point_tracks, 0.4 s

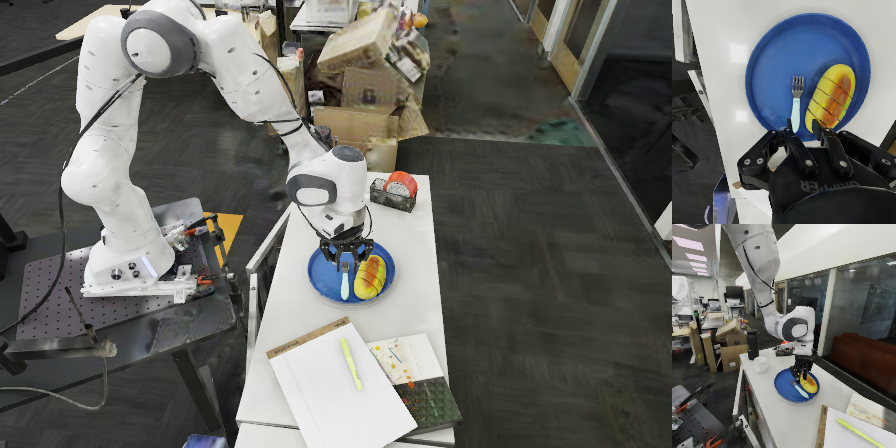R 28 114 1129, 2 76 65, 100 0 -3, 40. Camera 928, 0 -73 -68
0: (346.7, 233.0, 1.052)
1: (335.3, 266.9, 1.130)
2: (358.1, 267.1, 1.128)

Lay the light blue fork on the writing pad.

0: (345.0, 233.1, 1.060)
1: (333.0, 265.0, 1.143)
2: (355.4, 265.5, 1.142)
